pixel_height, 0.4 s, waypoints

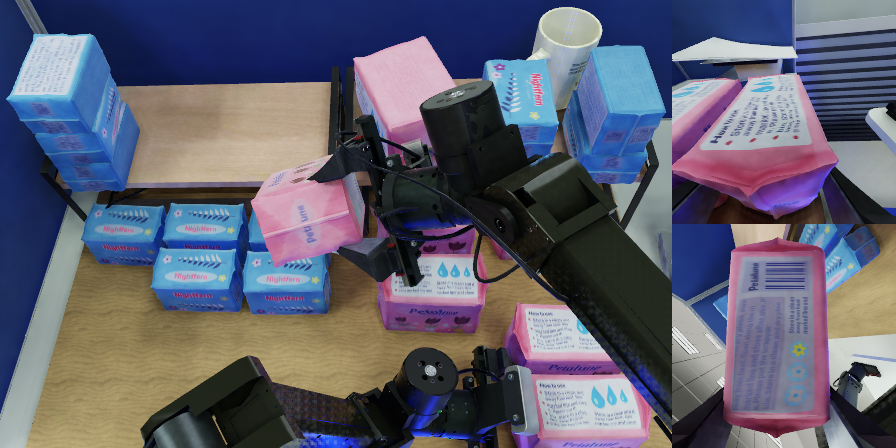R -40 534 366, -82 51 25, 26 74 -63, 69. L 212 805 229, 97 24 0, -2 7 -100, 88. Camera 859, -5 83 55, 100 6 0

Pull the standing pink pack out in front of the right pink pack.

R327212324500500500460 L504417065500500500499
